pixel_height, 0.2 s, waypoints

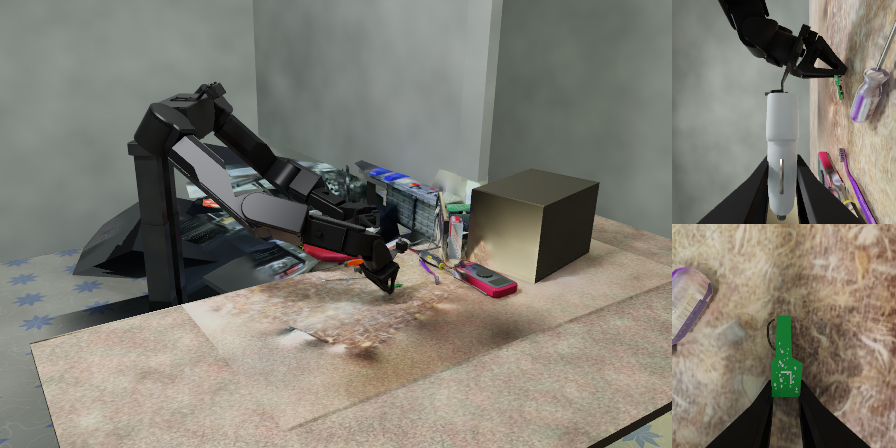R 145 769 1576, 32 91 25, 60 0 -80, 19. L 122 674 1790, 25 -4 -97, 6 100 -3, 18. Camera 793, 0 34 94, 100 0 0

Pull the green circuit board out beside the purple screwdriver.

R389290017499499501481 L376230119500500500494
